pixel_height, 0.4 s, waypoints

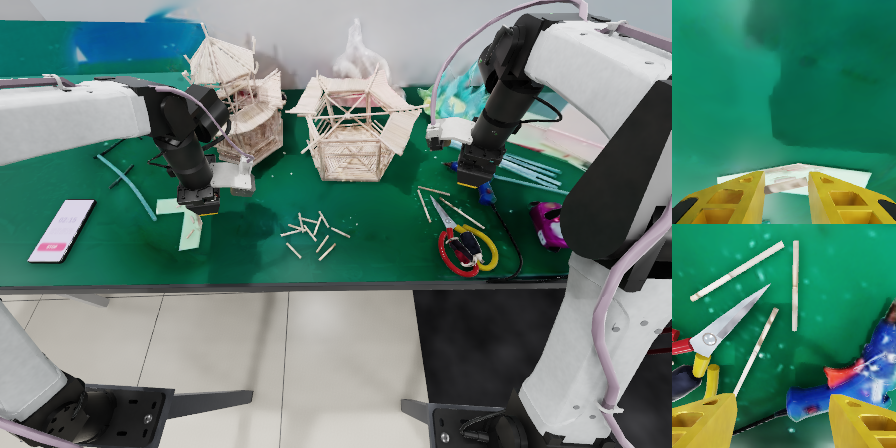R 246 428 368, -2 100 3, 33 -2 94, 46. L -277 467 330, -14 99 5, 21 8 -97, 21. Camera 528, -3 86 50, 100 3 0

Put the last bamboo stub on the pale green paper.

R467170100500500500501 L171196054497467487497
